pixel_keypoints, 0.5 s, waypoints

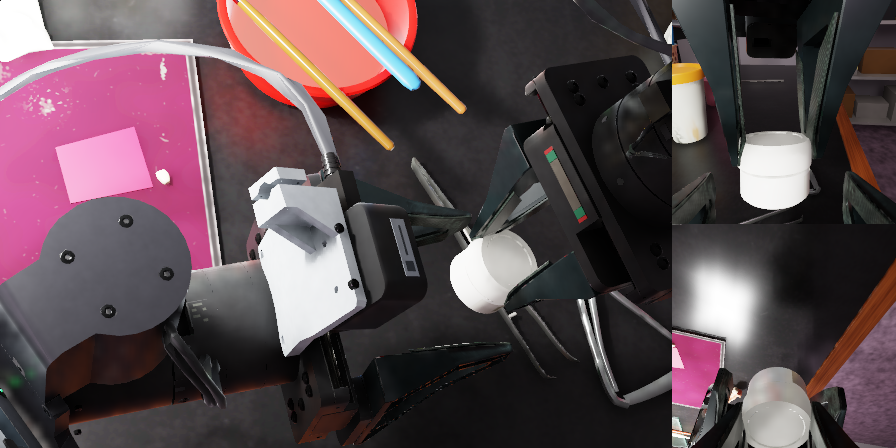R 82 15 652, -52 44 74, 40 88 -24, 33. L 58 30 669, 95 -15 28, 25 90 -36, 65. Camera 713, 20 -41 -89

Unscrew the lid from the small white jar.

R858358500659488498699608502 L392656507661706510611476507
